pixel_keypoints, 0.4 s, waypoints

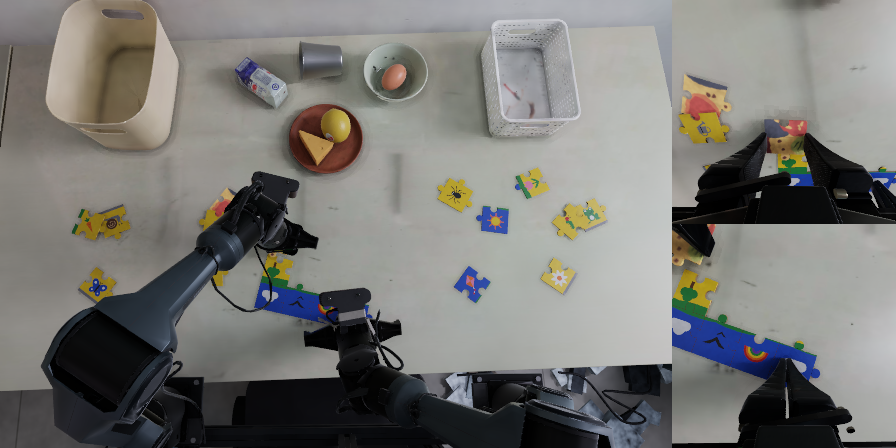R 24 170 801, -6 -18 98, 99 -11 4, 0. L -112 27 814, -1 18 98, 97 24 -4, 50. Camera 834, 0 -21 -98

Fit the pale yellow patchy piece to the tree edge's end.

R520682505509638505519637504 L434509512461531510428519511
